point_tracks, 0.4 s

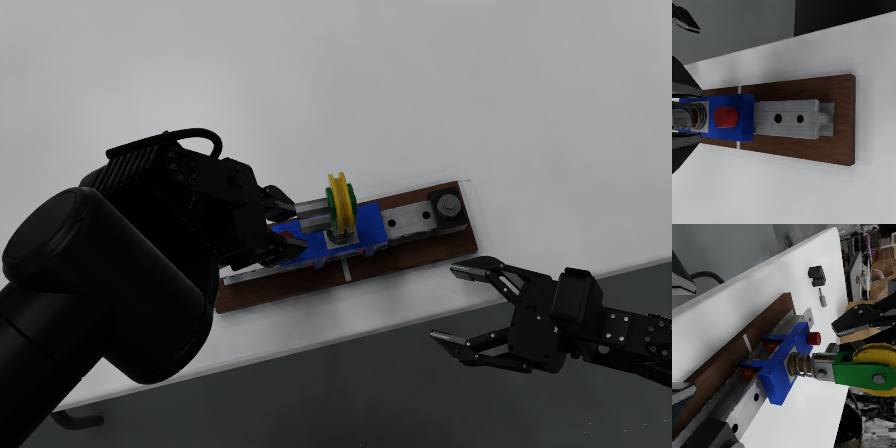R 120 84 788, -86 -16 49, 32 -91 26, 68. L -49 6 724, 49 14 86, -23 -93 28, 30. Camera 825, 0 -28 -96
0: (565.8, 330.4, 0.730)
1: (438.4, 344.7, 0.776)
2: (461.8, 265.2, 0.800)
10: (205.2, 210.8, 0.621)
11: (279.3, 205.8, 0.732)
12: (290.4, 254.3, 0.717)

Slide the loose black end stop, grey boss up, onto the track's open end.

0: (565.7, 330.3, 0.729)
1: (438.3, 344.6, 0.776)
2: (461.8, 264.9, 0.799)
10: (200.7, 209.6, 0.620)
11: (274.6, 202.6, 0.731)
12: (286.5, 254.9, 0.716)
